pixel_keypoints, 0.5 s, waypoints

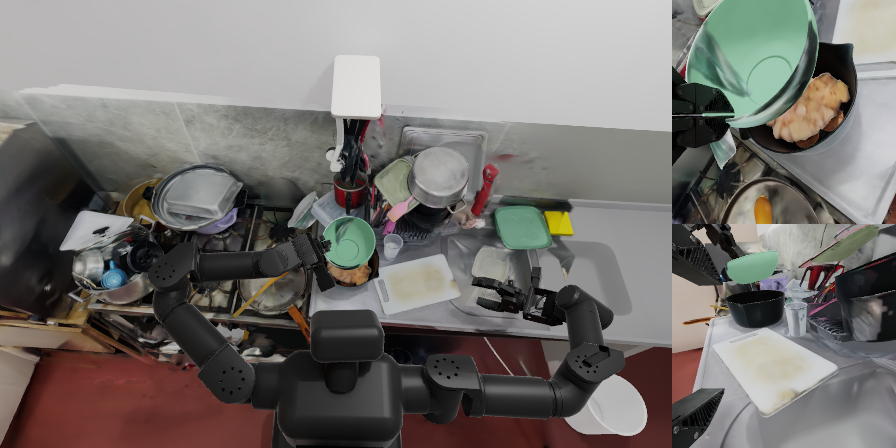R 445 222 1268, -79 -13 60, 38 66 65, 108. L -38 76 1278, 19 1 98, -88 43 17, 4. Camera 1321, 1 -54 -84

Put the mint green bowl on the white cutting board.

R671612500630583500636615500 L538544492546550487550549487
